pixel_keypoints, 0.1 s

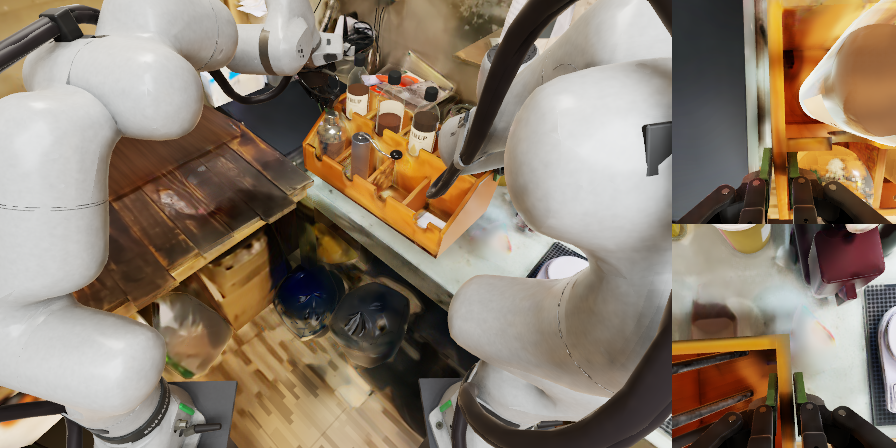R 354 -116 861, 28 40 87, 70 54 -47, 12. L -24 -310 1036, 24 44 86, 70 53 -47, 12. Camera 683, 0 -66 -75

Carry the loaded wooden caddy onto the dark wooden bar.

R662366446655415447663422452 L483256485499314486494309482
